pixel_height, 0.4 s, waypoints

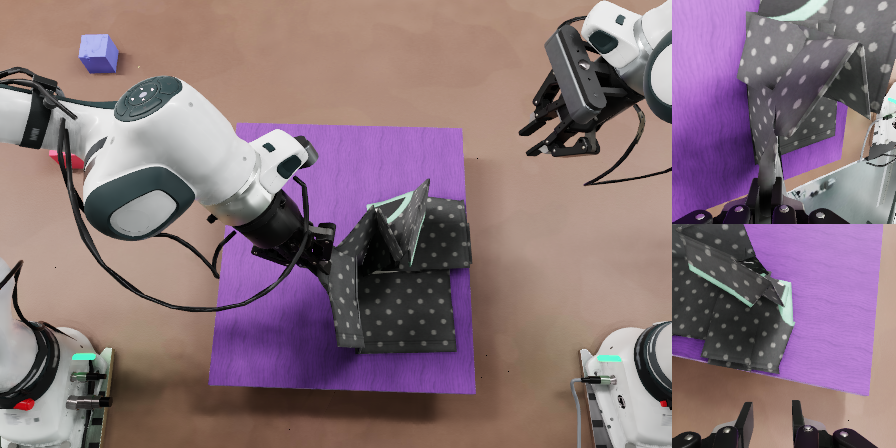R 287 729 397, -43 90 -8, -19 0 98, 32. L -29 758 210, 47 85 -25, 87 -49 -3, 12. Camera 1032, -1 94 34, 100 1 0

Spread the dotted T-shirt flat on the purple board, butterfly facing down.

R533141303499500499499 L260282254500504509488
